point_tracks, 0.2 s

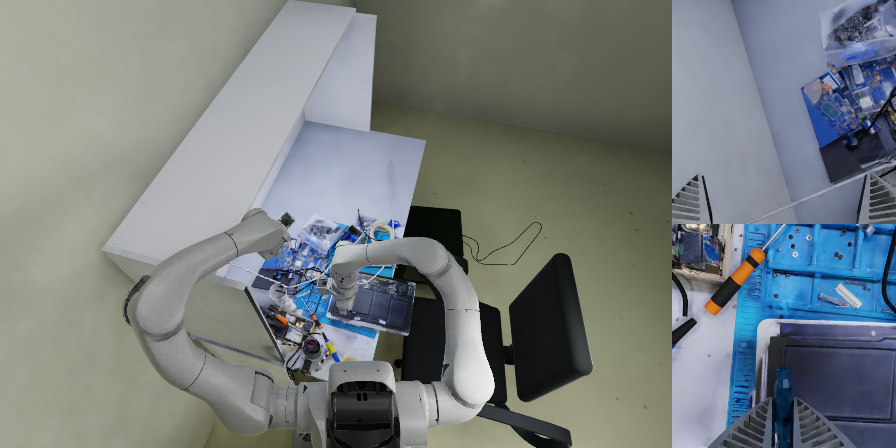R 34 325 1444, 3 56 82, 21 -81 55, 12. L -237 53 1238, -24 5 97, 69 72 13, 119. Camera 1435, -3 -57 -82
0: (344.6, 296.7, 1.345)
1: (344.0, 313.6, 1.435)
2: (345.7, 305.7, 1.453)
10: (265.4, 239.8, 1.121)
11: (278.1, 255.2, 1.247)
12: (247.8, 225.0, 1.228)

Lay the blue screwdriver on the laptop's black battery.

0: (345.1, 297.4, 1.358)
1: (344.8, 313.4, 1.450)
2: (346.2, 307.2, 1.464)
10: (265.4, 239.8, 1.121)
11: (278.3, 255.3, 1.247)
12: (247.8, 224.9, 1.228)
